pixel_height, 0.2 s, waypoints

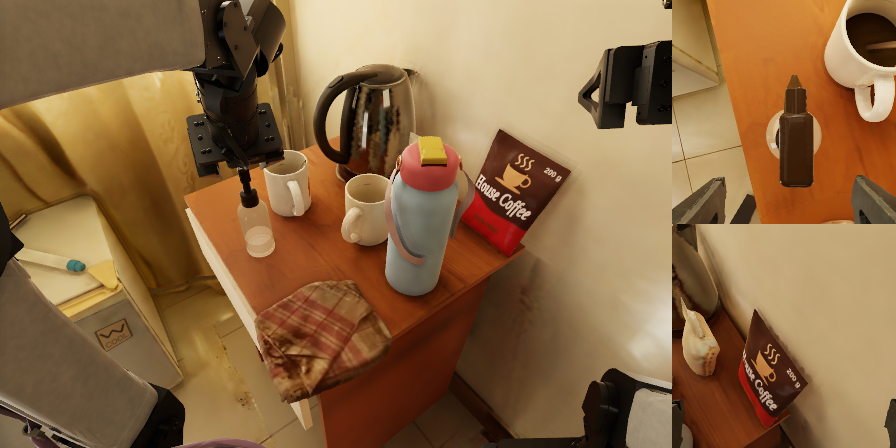R 302 194 384, -1 53 85, 100 -1 1, 90. L -145 319 453, -18 88 44, 94 2 35, 55. Camera 510, -2 69 72, 100 3 0

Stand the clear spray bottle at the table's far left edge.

L243168176502504498500
